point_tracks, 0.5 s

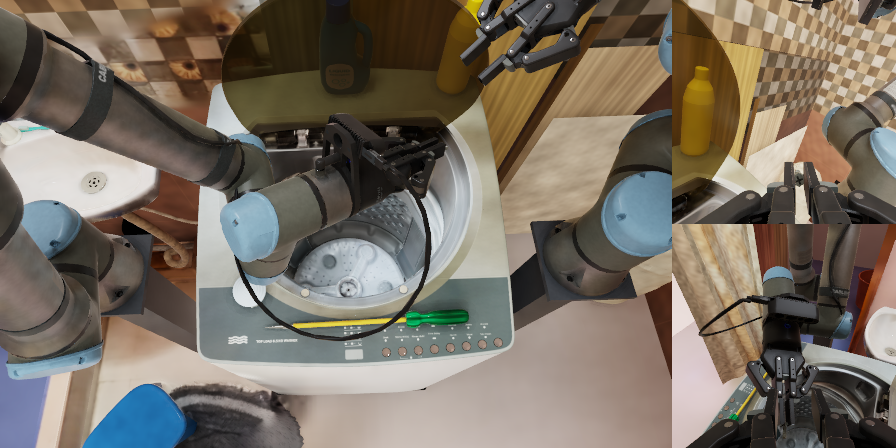R 175 -194 546, -70 61 37, -50 -79 36, 32. L 143 -110 657, 83 -39 41, 56 58 -59, 11. Camera 824, -2 -40 -92
0: (567.3, -14.9, 0.502)
1: (492.8, 78.9, 0.537)
2: (466.8, 50.9, 0.555)
10: (368.6, 177.4, 0.608)
11: (441.1, 154.0, 0.648)
12: (426.5, 144.0, 0.667)

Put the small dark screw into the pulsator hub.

0: (567.4, -14.9, 0.502)
1: (493.1, 79.1, 0.537)
2: (466.6, 50.6, 0.555)
10: (399.2, 197.4, 0.716)
11: (441.1, 186.3, 0.797)
12: (430.9, 185.0, 0.810)
